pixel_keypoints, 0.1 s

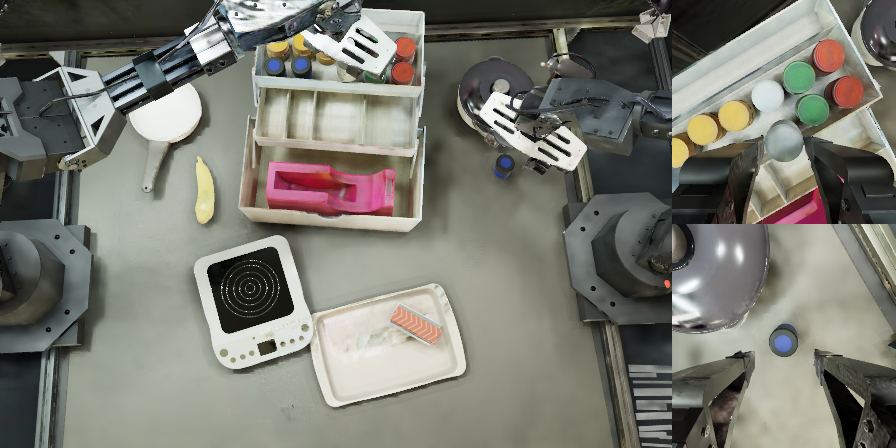R 275 -108 935, 7 15 99, 82 55 -14, 46. L 15 -228 838, 19 4 98, 82 54 -18, 32. Camera 943, 0 -27 -96

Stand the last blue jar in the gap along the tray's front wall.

R694362502656380503696415502 L491201485521257488497237485
